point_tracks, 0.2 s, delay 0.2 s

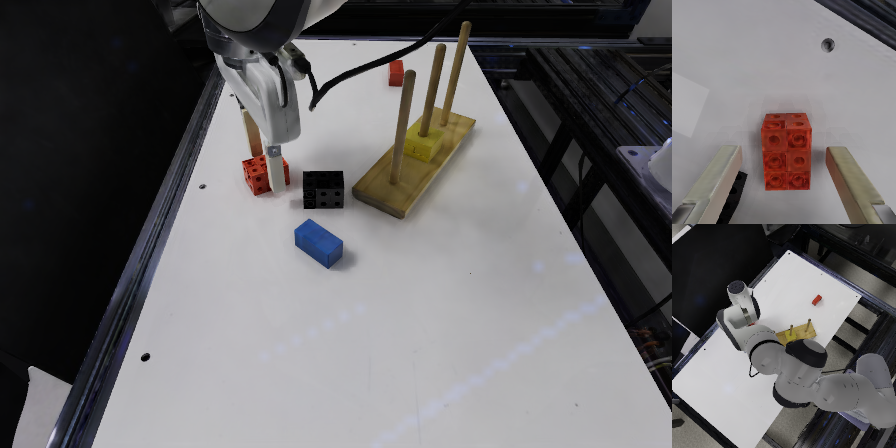R -102 -86 578, -2 68 73, -47 -65 60, 72. Camera 402, 2 -68 -73
0: (255.0, 86.9, 0.490)
1: (278.0, 183.1, 0.550)
2: (254.6, 147.3, 0.605)

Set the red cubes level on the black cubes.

0: (256.0, 95.5, 0.501)
1: (278.3, 189.0, 0.561)
2: (254.3, 153.7, 0.616)
